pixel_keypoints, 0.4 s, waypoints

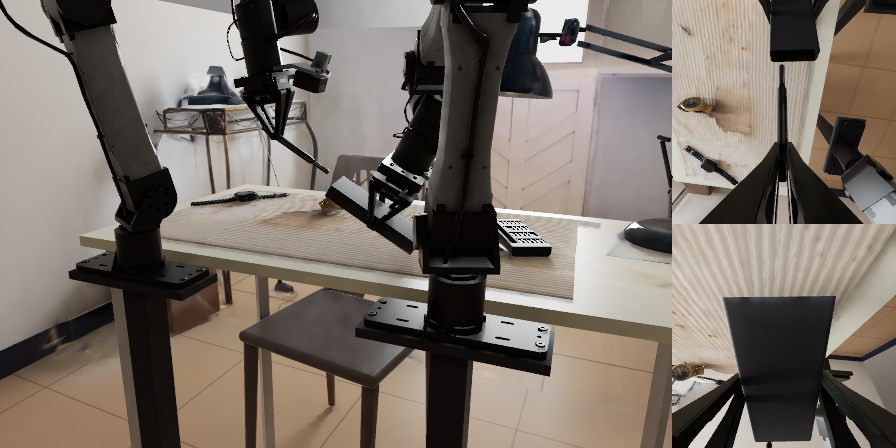R 69 -16 823, -42 80 42, -31 31 -90, 71. L -96 -151 855, 15 95 27, -32 31 -90, 11. Camera 279, 0 -96 -27

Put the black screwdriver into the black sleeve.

R582385500548478478540492523 L432259504444376508449373497
